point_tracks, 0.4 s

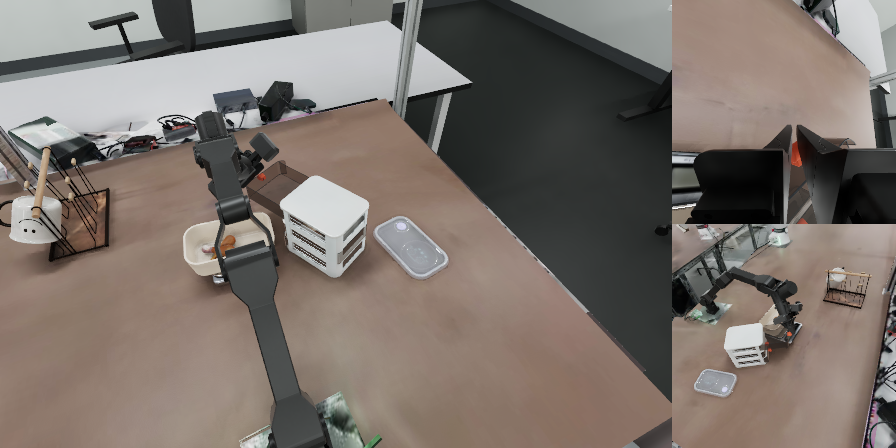R -204 -132 928, 18 -5 98, 72 -67 -16, 5. Camera 736, 0 -67 -74
0: (233.8, 166.8, 0.810)
1: (252.0, 175.3, 0.930)
2: (258.7, 168.5, 0.926)

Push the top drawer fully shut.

0: (240.0, 167.5, 0.802)
1: (259.1, 179.9, 0.921)
2: (265.8, 172.9, 0.918)
